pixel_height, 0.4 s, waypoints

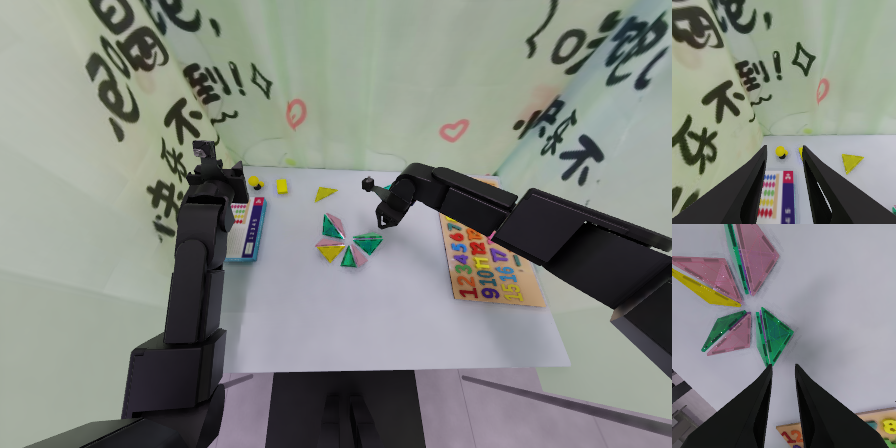R 134 536 308, -20 97 -9, 59 20 78, 26. L -242 351 354, -8 20 98, 99 15 5, 40. Base. Camera 627, -1 87 50, 100 1 0

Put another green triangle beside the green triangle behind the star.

R368236084501453473501 L230165275500500500499 B500500500
